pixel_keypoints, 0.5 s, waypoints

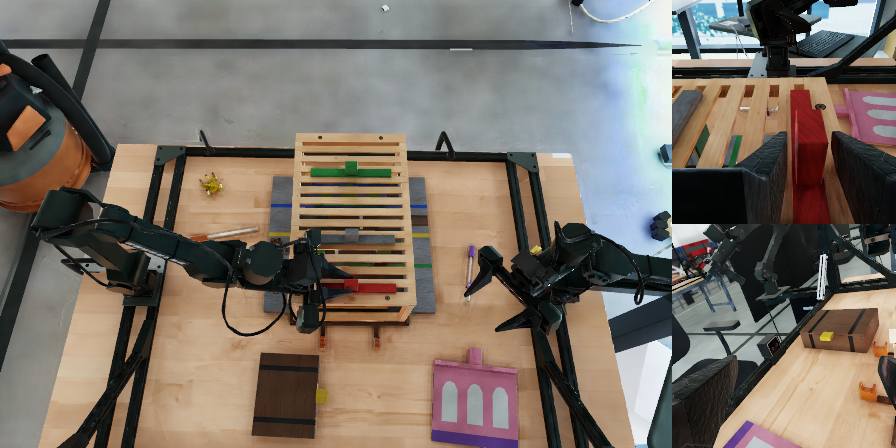R 272 157 841, -85 52 -13, -48 -64 61, 80. L 20 114 870, 95 14 28, -1 91 -41, 24. Camera 1047, 0 -41 -91

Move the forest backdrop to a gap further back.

R699576500666659500630598500 L439578495501607494501569497
